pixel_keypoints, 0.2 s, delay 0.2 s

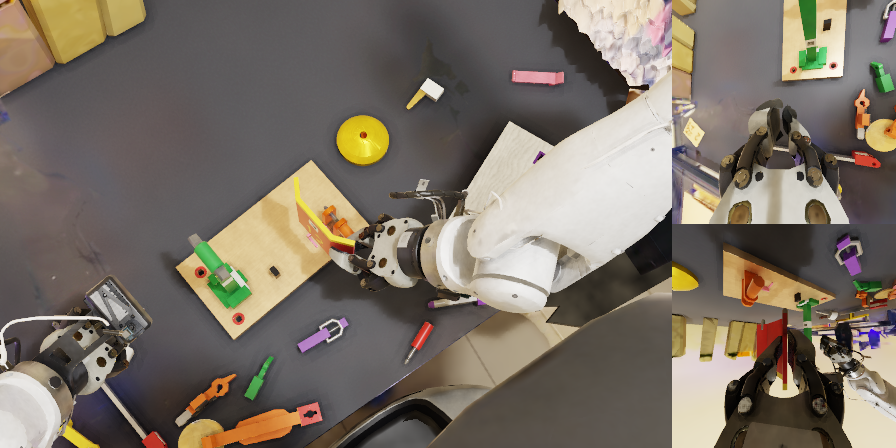R 10 35 902, -68 2 73, -26 93 -27, 6. L -255 111 888, 33 -42 85, 64 76 12, 0. Camera 1001, 0 -27 -96

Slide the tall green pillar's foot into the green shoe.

R582544500510530499507553501 L222734469283648477268635478
